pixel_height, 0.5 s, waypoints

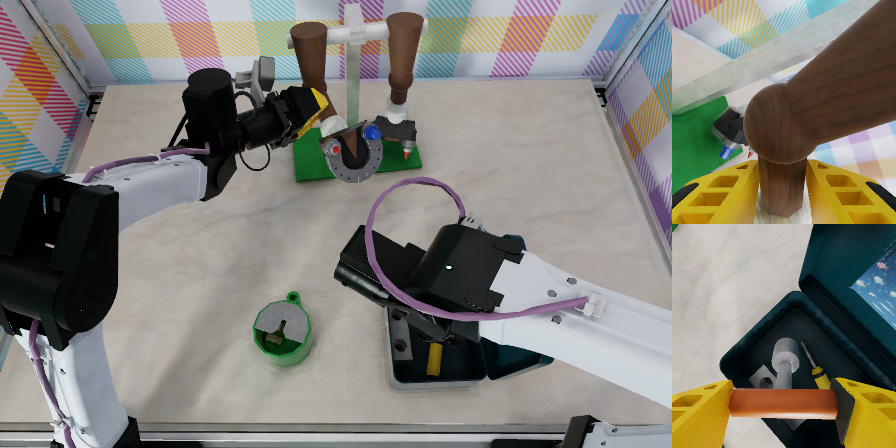R 123 554 206, 23 88 41, 76 10 -64, 64. L -42 521 511, 84 16 52, 33 -91 -26, 30. Camera 701, -2 87 49, 100 2 0

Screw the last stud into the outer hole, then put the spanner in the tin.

R442297123498501491490 L318108180500500500470
